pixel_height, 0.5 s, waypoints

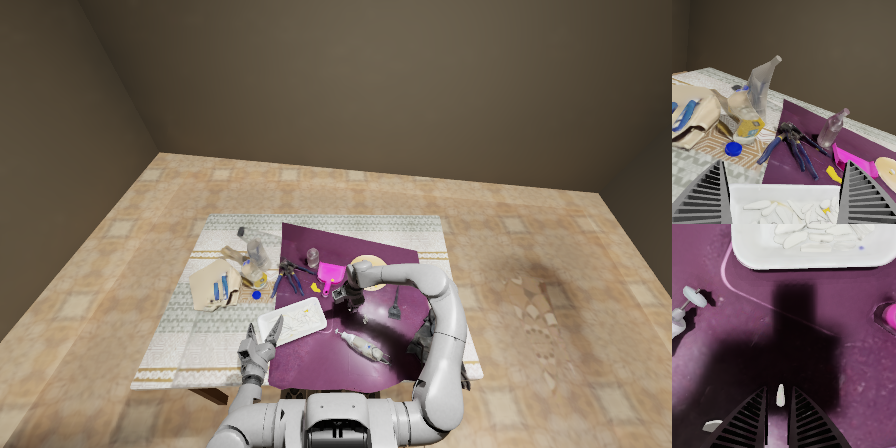R 108 1267 544, -1 100 0, -36 0 93, 22. L -239 1106 414, -2 36 93, 94 -32 14, 119. Camera 1289, 2 77 64, 100 -3 0

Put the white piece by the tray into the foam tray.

R352308020500499500502
